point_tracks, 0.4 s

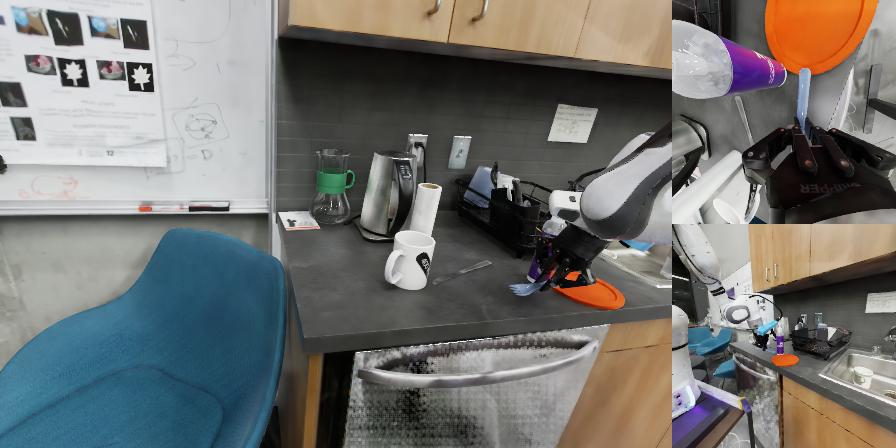R 442 126 748, -18 74 64, 33 66 -67, 15. Camera 410, 8 -92 -38
0: (578.9, 243.4, 0.671)
1: (537.6, 277.1, 0.759)
2: (549.6, 289.9, 0.736)

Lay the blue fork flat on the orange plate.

0: (611.2, 241.6, 0.676)
1: (567.4, 277.6, 0.759)
2: (574.8, 284.8, 0.746)
